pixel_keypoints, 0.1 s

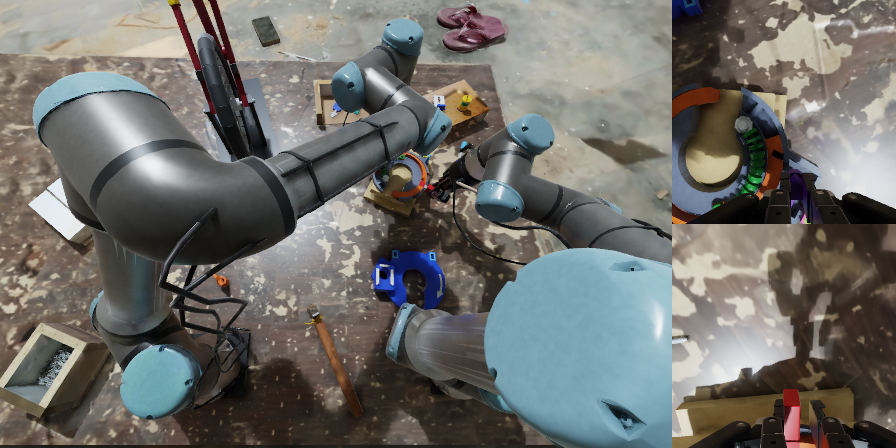R 279 -95 786, -24 22 95, -53 79 -32, 24. L 115 -210 783, -3 43 90, -93 -33 13, 13. Camera 780, 2 -36 -93

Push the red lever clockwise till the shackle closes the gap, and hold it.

R621437490597451493589465495 L548341500537388499544391501
